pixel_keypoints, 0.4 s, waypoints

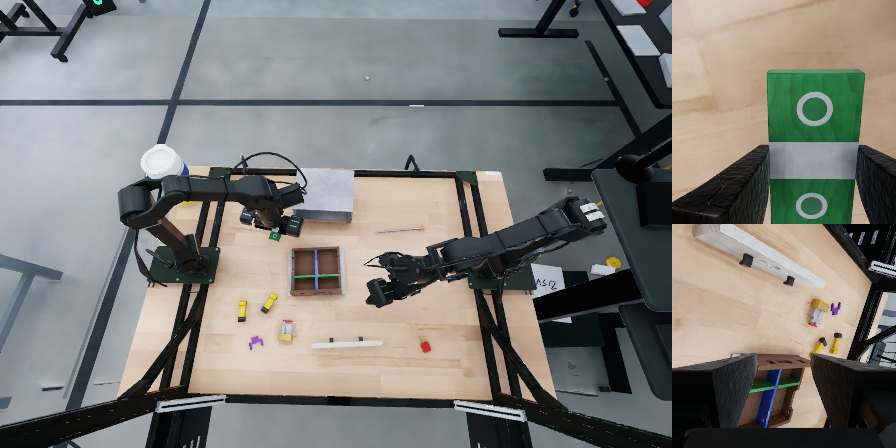R 100 195 735, -65 53 55, -66 -2 -75, 42. L -192 19 924, 0 40 92, 97 24 -10, 33. Camera 920, 0 -40 -92

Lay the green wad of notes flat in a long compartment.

R575584500546610504531616496 L460531452468550461462550455
